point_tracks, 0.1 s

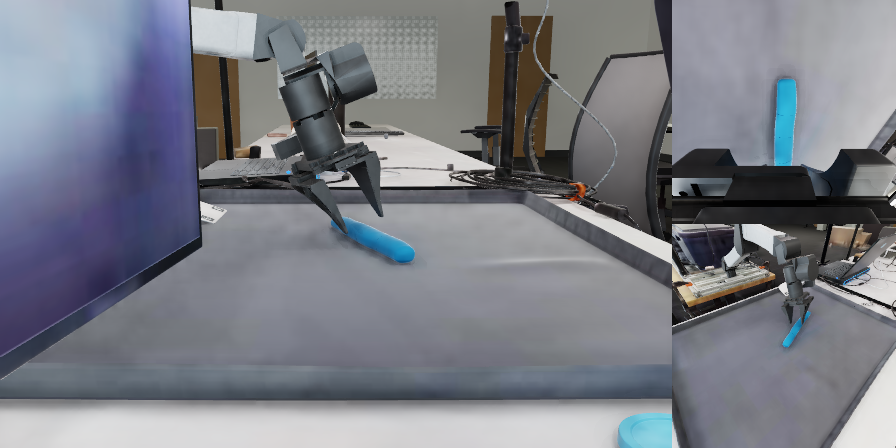R 33 -10 844, 35 91 23, 88 -40 26, 51. Camera 193, 0 -98 -19
0: (328.6, 131.0, 0.817)
1: (337.1, 227.4, 0.835)
2: (383.8, 205.8, 0.854)

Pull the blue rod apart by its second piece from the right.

0: (332.3, 141.3, 0.820)
1: (340.9, 237.0, 0.839)
2: (387.1, 215.0, 0.858)
